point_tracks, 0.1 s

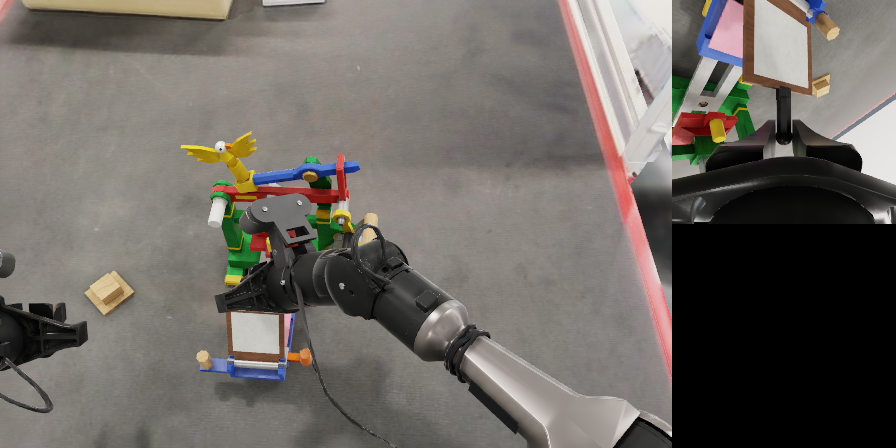R -100 76 691, -58 19 79, -75 24 -61, 14. L -331 100 609, -2 -13 99, -100 2 -2, 41. Camera 795, 0 -56 -83
0: (307.8, 273.1, 0.596)
1: (267.1, 280.2, 0.701)
2: (244.3, 288.5, 0.681)
10: (-33.7, 354.2, 0.490)
11: (7.9, 315.2, 0.608)
12: (63.8, 314.2, 0.610)

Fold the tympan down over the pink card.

0: (303.7, 277.7, 0.612)
1: (267.4, 280.9, 0.720)
2: (245.6, 286.0, 0.702)
10: (-33.8, 354.2, 0.490)
11: (8.0, 315.2, 0.608)
12: (63.6, 314.2, 0.610)
